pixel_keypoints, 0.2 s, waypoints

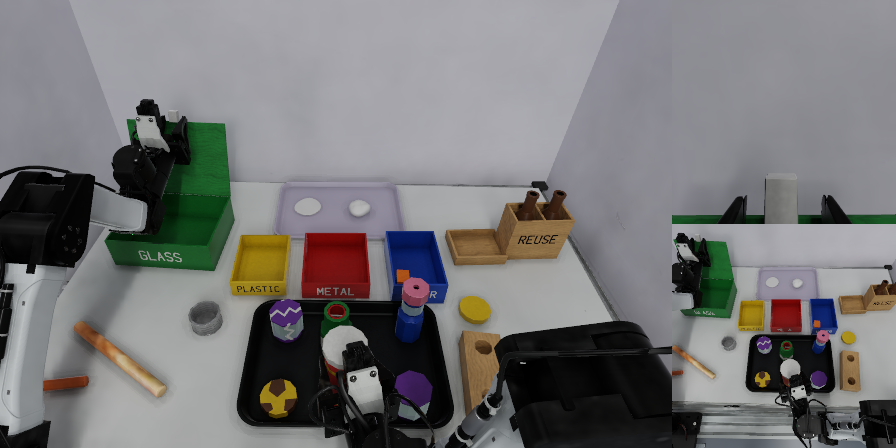R 13 199 616, -25 -63 73, -97 17 -19, 59. L -352 -220 911, 9 -87 49, 100 7 -6, 44. Camera 677, 1 -75 -66

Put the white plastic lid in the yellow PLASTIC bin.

R534795454506669448481688461 L315424462351359466319354468
